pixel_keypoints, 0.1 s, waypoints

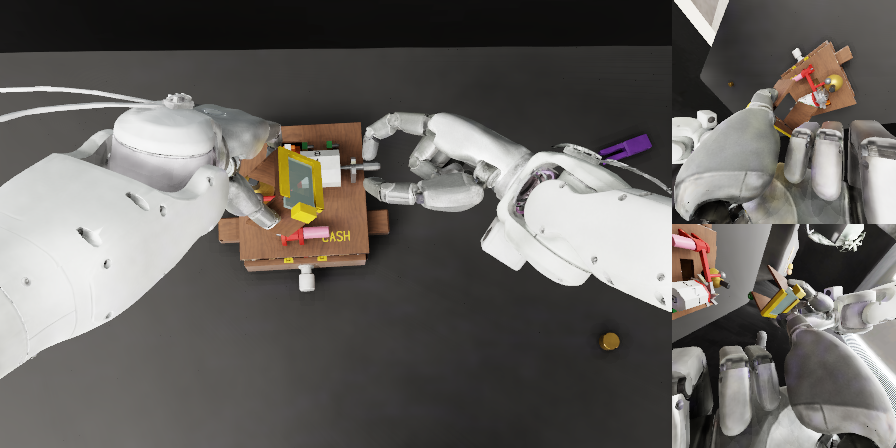R 37 -58 803, -90 25 37, 1 85 -53, 28, tips -49 -74 195, -45 -108 194, -23 -75 100, -5 -78 94, 15 -85 83. L -77 -35 812, 15 48 86, -7 -86 50, 60, tips -49 64 199, -48 136 199, -17 77 102, 2 78 96, 21 80 84. Camera 1026, 0 -23 -97

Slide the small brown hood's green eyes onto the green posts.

R645371501535390502537450499t500499500i500500500 L392327504432411487430452513t500500500i500500500m500500500l500500500
